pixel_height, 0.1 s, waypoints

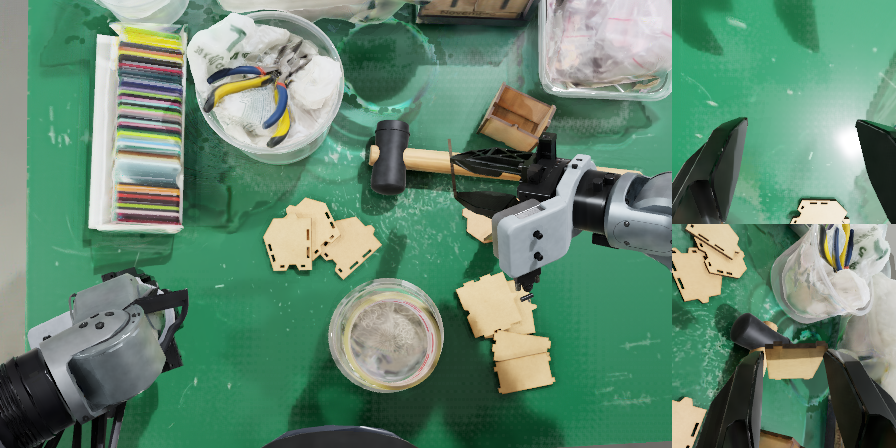R 115 612 144, -79 54 29, -17 -65 74, 32. L -174 688 20, -9 100 3, -35 -6 94, 63. Camera 742, 0 99 16, 100 0 0

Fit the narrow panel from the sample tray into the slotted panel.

R491176125476507510485 L155321055500500500501
